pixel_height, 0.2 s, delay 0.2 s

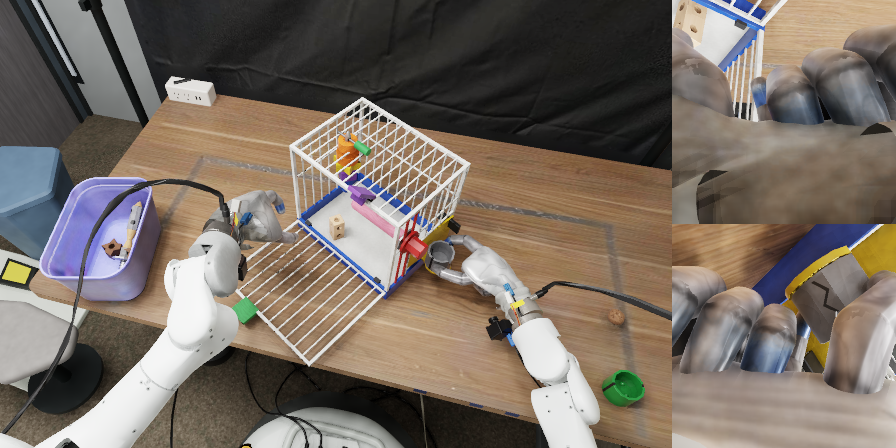R 222 814 511, -83 43 35, -47 -21 -86, 53, tips -51 -139 220, -56 -213 221, -19 -163 137, 1 -168 131, 22 -172 125. L -103 728 536, 42 89 19, -42 1 91, 58, tips -48 130 216, -50 208 218, -11 152 137, 10 155 132, 31 158 127. Camera 880, 0 80 60, 100 0 0

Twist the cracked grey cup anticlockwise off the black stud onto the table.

R444258073500498500478t500500500 L283226152500500500502t500500500i500500500r500500500
